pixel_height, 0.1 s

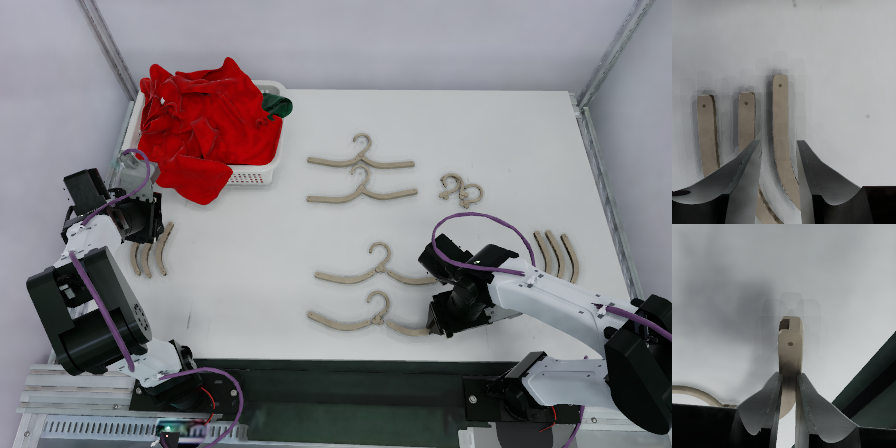R 181 914 276, 1 100 -1, 23 -1 -97, 11. L -389 884 491, 16 74 65, 97 0 -24, 25. Camera 947, -1 87 48, 100 1 0

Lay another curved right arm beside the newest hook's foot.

R433328029501501502489 L156226062499500500499
